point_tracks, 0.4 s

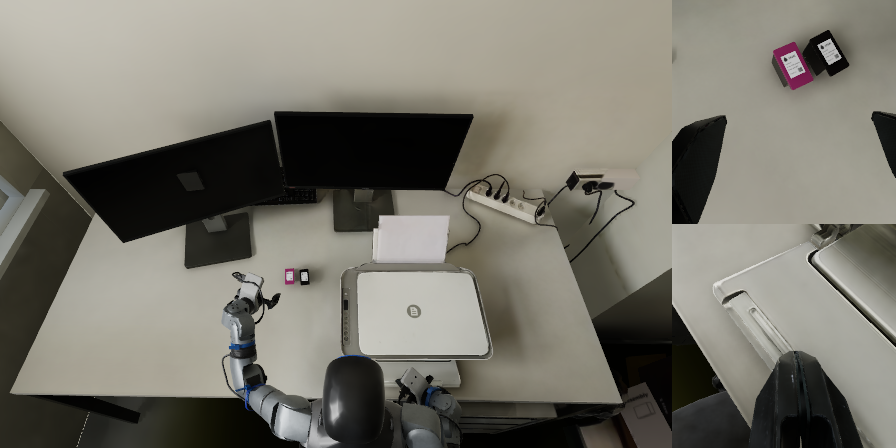R 183 461 1087, -60 -4 80, 61 -66 43, 0. L -212 200 1130, 35 -25 90, 91 32 -26, 82. Camera 1188, -1 -57 -82
0: (432.2, 399.4, 0.991)
1: (397.1, 385.1, 1.083)
2: (400.8, 379.3, 1.092)
10: (243.5, 308.0, 1.021)
11: (280.8, 296.3, 1.116)
12: (251.8, 284.0, 1.143)

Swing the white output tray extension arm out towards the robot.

0: (440.3, 408.0, 0.971)
1: (403.8, 399.6, 1.060)
2: (406.7, 393.0, 1.069)
